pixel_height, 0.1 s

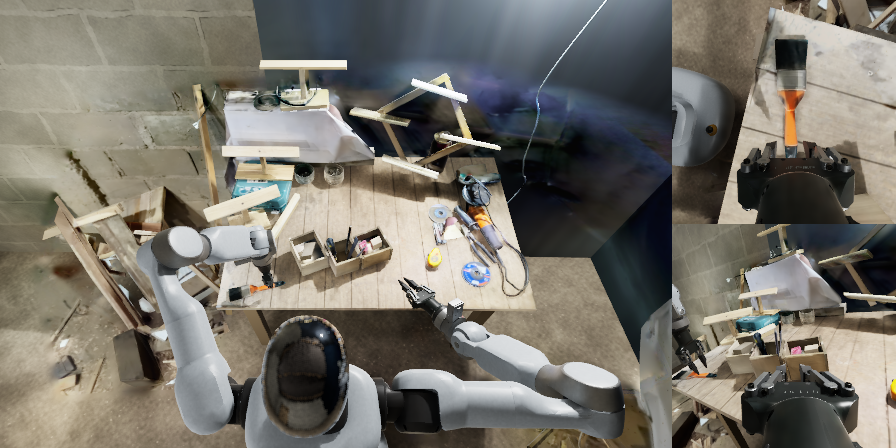R 224 1179 573, -52 32 79, 85 21 48, 21. L -256 1330 640, 0 100 0, -26 0 97, 41. Camera 1369, 0 83 56, 100 0 0

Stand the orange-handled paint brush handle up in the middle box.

R403281190500500500501 L270283033500501500501
